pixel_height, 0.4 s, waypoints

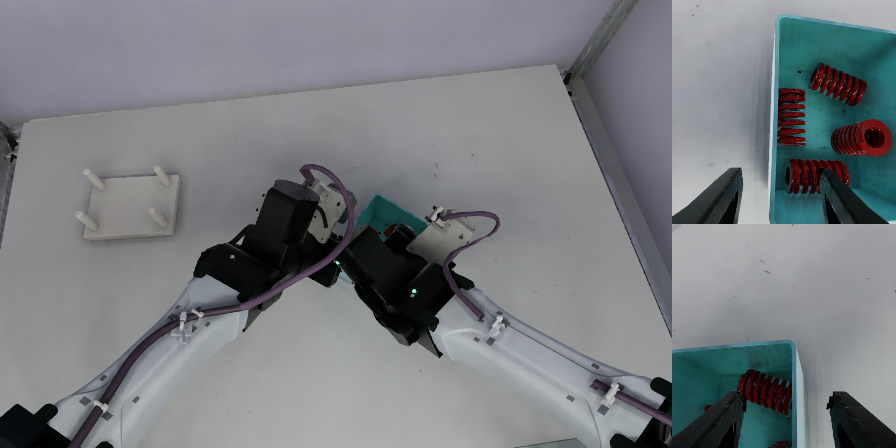R 127 658 257, 31 65 70, 79 23 -56, 44. L 0 667 260, 47 76 44, 82 -19 -54, 44. Camera 761, 0 92 40, 100 0 0

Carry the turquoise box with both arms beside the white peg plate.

R419242058496499492499 L347238064508500502500
